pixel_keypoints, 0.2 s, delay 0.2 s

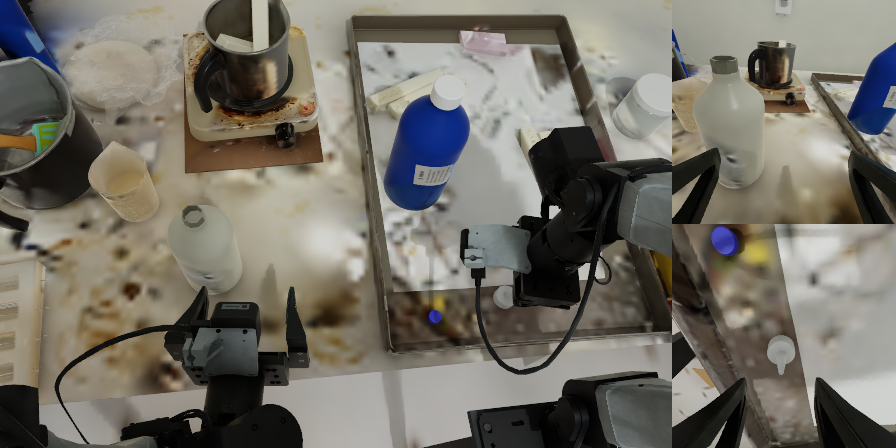R 243 76 678, -6 43 90, 12 -89 43, 52. L -101 86 586, 1 -82 58, 100 0 -2, 97. Camera 702, 6 -44 -90

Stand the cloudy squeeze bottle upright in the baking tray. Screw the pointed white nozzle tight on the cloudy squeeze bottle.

R725534499686627499683555497 L366791506427625516318631490
